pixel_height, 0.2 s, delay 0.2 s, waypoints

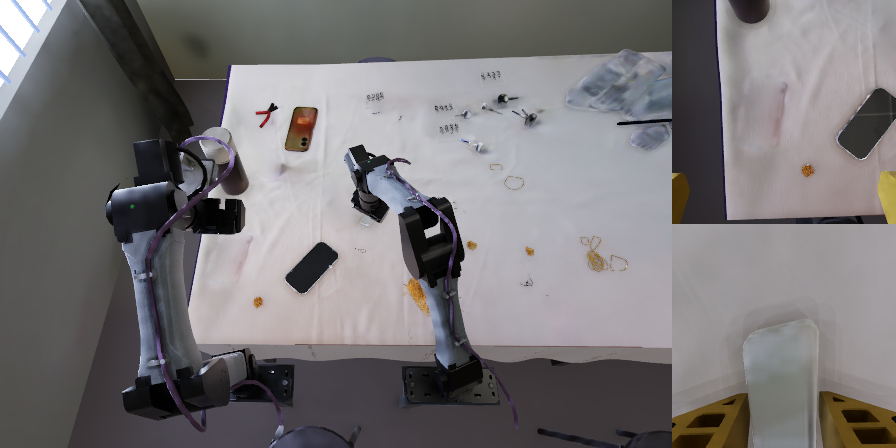R 88 937 528, 10 99 14, 82 -1 -57, 31. L -252 638 356, 2 89 46, 100 0 -4, 92. Camera 950, -1 89 47, 100 1 0

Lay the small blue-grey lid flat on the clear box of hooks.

R387201073499486500490 L209215312500499500501
